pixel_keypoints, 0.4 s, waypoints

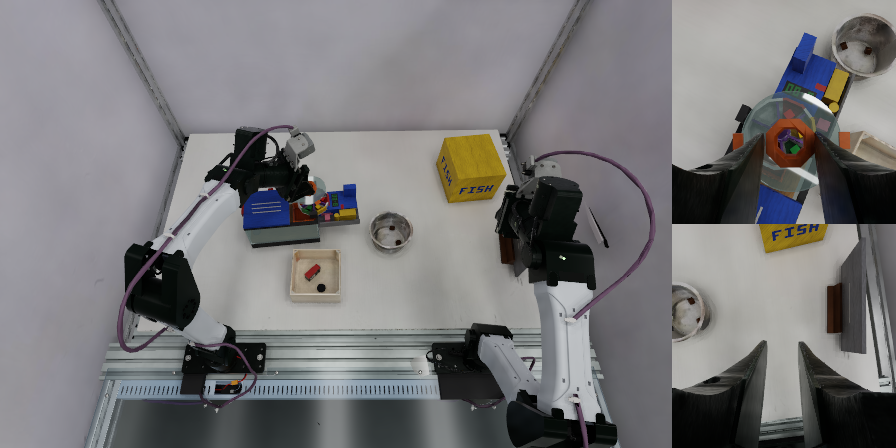R 363 -21 788, 12 -44 89, 99 10 -8, 23. L -71 -98 919, 76 -10 64, 50 73 -47, 38. Camera 966, -2 -51 -86

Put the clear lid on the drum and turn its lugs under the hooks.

R689529499657488501681492500 L432445517475443522472436502
